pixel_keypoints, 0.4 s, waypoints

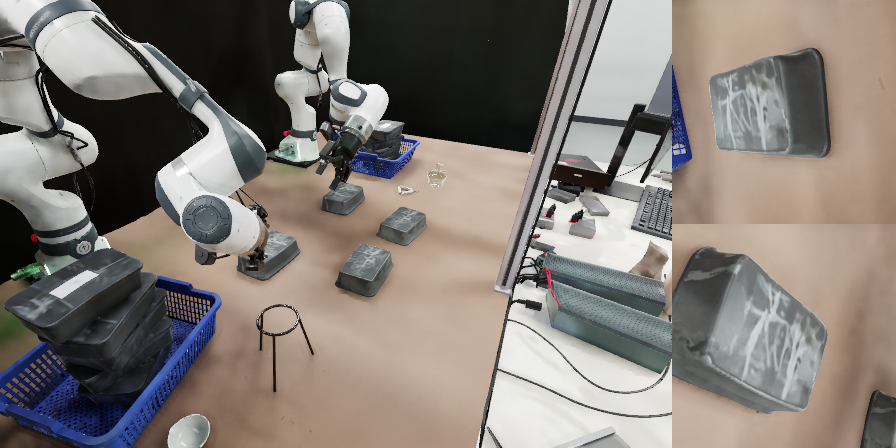R -172 41 846, 3 13 99, 2 -99 13, 68. L -34 -129 1088, -51 84 -18, 42 42 80, 87. Camera 630, 0 -86 -51

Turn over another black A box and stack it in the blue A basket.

R416511505430544505434494502 L509390500
